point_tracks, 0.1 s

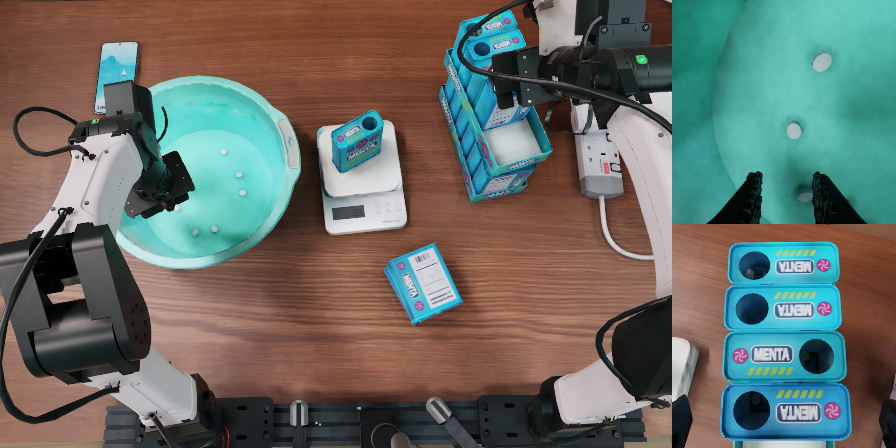R 252 -208 758, -16 -30 94, 96 -27 8, 88. L -267 -37 899, -5 25 97, 89 -44 16, 23. Camera 903, -2 -30 -95
0: (574.7, 72.2, 0.645)
1: (486.9, 77.8, 0.753)
2: (562.5, 58.0, 0.762)
10: (147.1, 175.6, 0.783)
11: (179.9, 195.0, 0.902)
12: (154.7, 206.6, 0.895)

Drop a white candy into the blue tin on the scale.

0: (574.5, 72.3, 0.645)
1: (486.6, 77.9, 0.753)
2: (562.6, 57.8, 0.761)
10: (145.5, 172.4, 0.783)
11: (179.8, 189.5, 0.903)
12: (155.1, 201.2, 0.897)
